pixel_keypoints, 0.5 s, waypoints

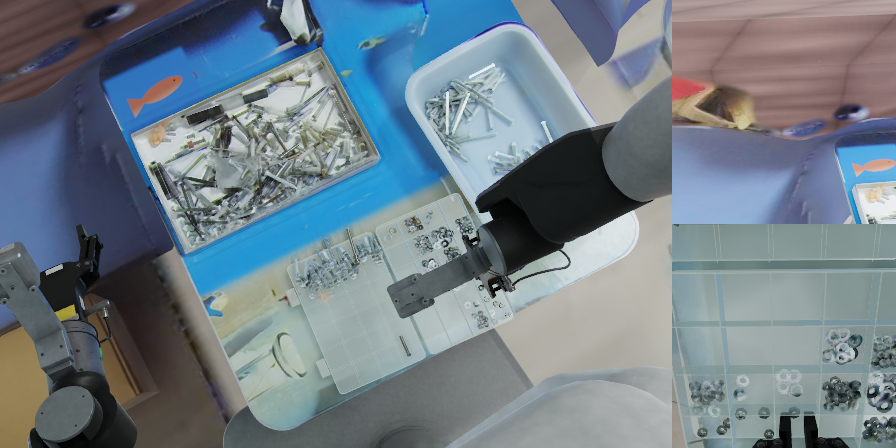R 195 62 1221, 0 18 98, -39 -91 16, 8. L -332 31 1045, -34 -64 69, 91 -40 8, 70. Camera 1228, 0 -18 -98

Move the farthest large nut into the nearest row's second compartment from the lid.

R656551503645585503637556503
